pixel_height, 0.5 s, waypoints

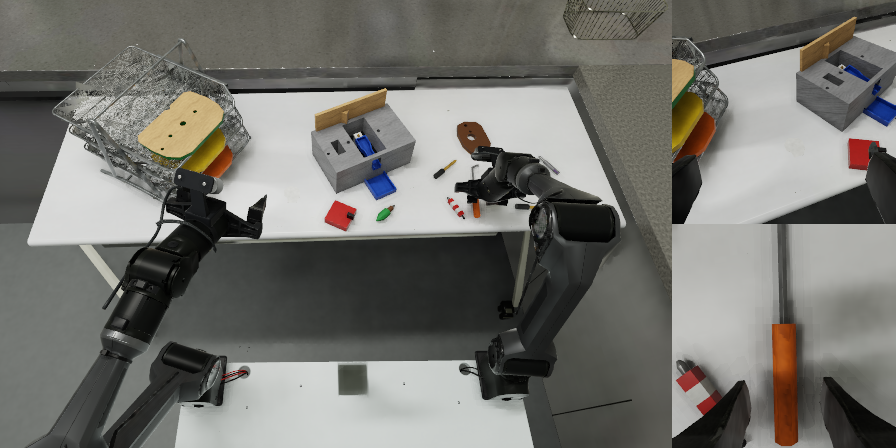R 364 858 548, 2 96 26, 99 1 -10, 41. L -170 603 388, 25 46 85, 96 3 -29, 100. Camera 895, 1 87 49, 100 -1 0

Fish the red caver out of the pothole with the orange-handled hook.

R476203015501500500499 L234197291500500500500
